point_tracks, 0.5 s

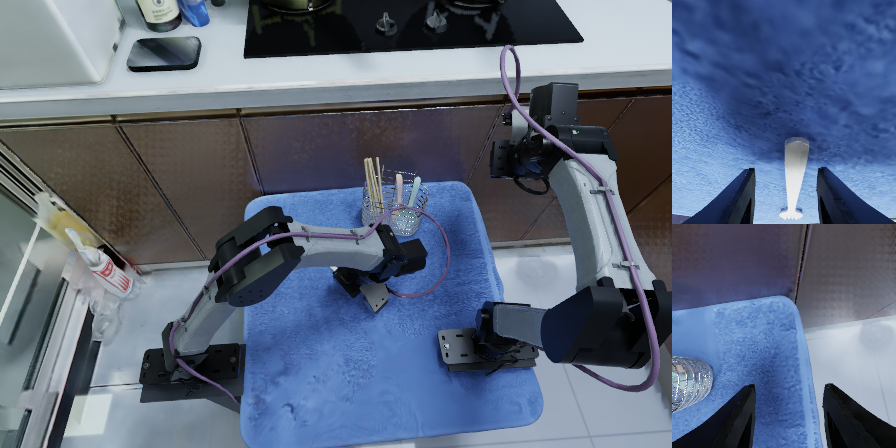R 337 -121 760, 6 -6 100, 100 6 -5, 35. L 27 117 888, -28 19 94, -71 62 -34, 31. Camera 840, -1 -53 -85
0: (531.1, 156.9, 0.641)
1: (489.9, 163.0, 0.762)
2: (517.6, 164.3, 0.759)
10: (365.6, 270.3, 0.776)
11: (339.7, 281.3, 0.880)
12: (354.9, 266.6, 0.897)

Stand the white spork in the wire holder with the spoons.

0: (531.0, 157.0, 0.641)
1: (489.7, 163.0, 0.762)
2: (517.7, 164.4, 0.759)
10: (364.1, 274.0, 0.787)
11: (335.0, 284.9, 0.886)
12: (350.3, 270.8, 0.907)
